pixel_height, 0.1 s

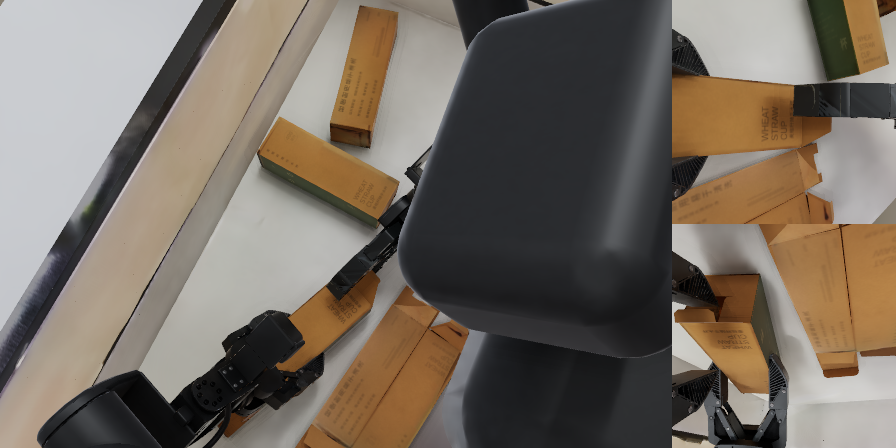R 10 823 134, -64 53 -55, -39 -85 -35, 60. L -49 855 64, 45 80 39, 66 0 -75, 66. Camera 901, 0 97 26, 100 0 0

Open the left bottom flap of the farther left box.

R342292077500500500501 L301340045500500500489
